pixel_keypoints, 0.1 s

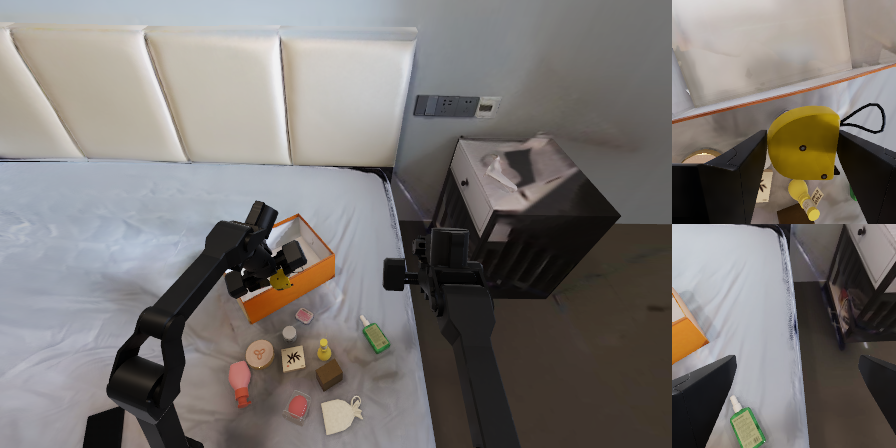R 190 96 691, 6 -8 100, 100 4 -5, 86. L -147 136 790, 18 45 87, 90 -44 4, 42. Camera 841, 0 -70 -71

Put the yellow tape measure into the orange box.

R601588500561564500613568500 L420524506447542509432556510
